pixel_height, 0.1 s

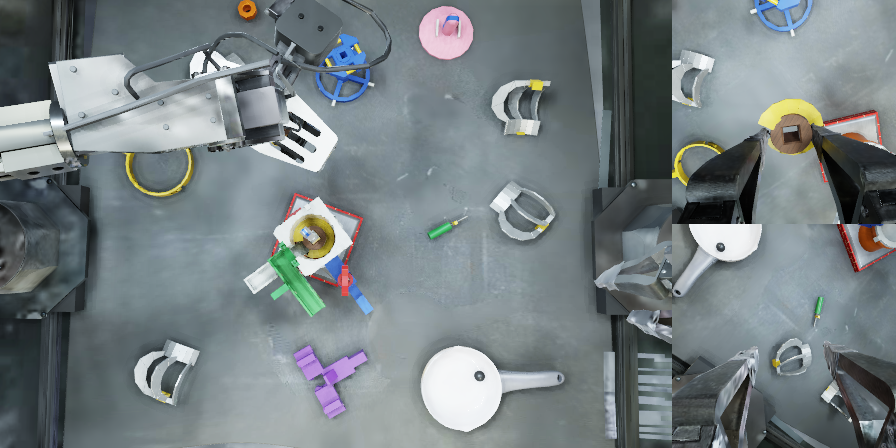R 288 472 -47, -44 89 -11, -68 -24 69, 49. L -63 544 150, 11 96 25, 85 4 -53, 31. Camera 721, 0 100 6, 100 0 0

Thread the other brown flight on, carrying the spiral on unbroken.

R624299249500500500501 L288124254501504498469
